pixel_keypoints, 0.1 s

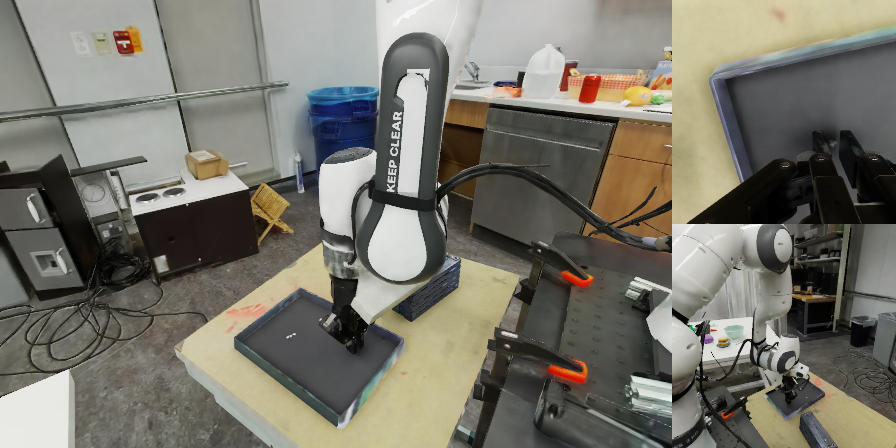R 34 214 623, 5 89 45, -76 33 -56, 15. Camera 398, -4 -88 -47

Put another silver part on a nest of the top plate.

R514600502524671506507688502
